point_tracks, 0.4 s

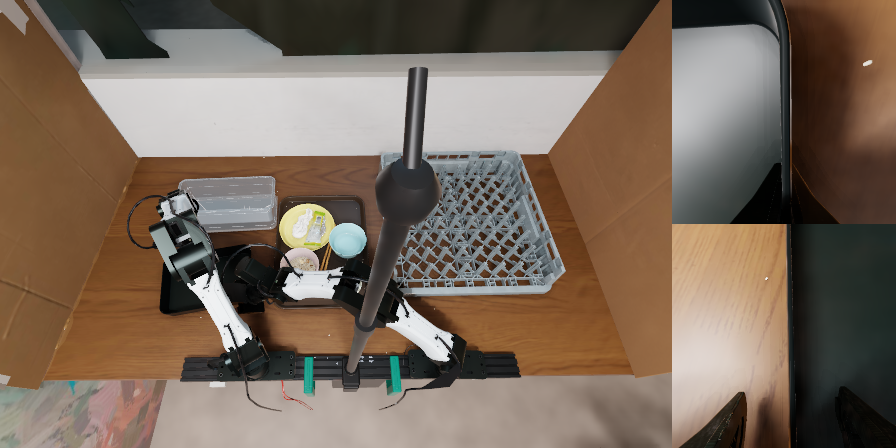R -293 229 993, -73 40 55, -21 -90 38, 50. L -446 108 1085, -15 68 72, -19 -73 66, 2. Camera 1006, 0 -51 -86
0: (260.4, 290.5, 0.927)
1: (236.5, 314.5, 0.980)
2: (234.2, 290.8, 1.007)
10: (190.2, 233.0, 0.999)
11: (196.3, 255.2, 1.093)
12: (195.8, 260.8, 1.078)

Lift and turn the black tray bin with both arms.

0: (258.0, 291.7, 0.930)
1: (234.1, 315.5, 0.983)
2: (231.7, 291.9, 1.009)
10: (190.9, 231.9, 0.998)
11: (197.9, 254.0, 1.092)
12: (197.3, 259.1, 1.079)
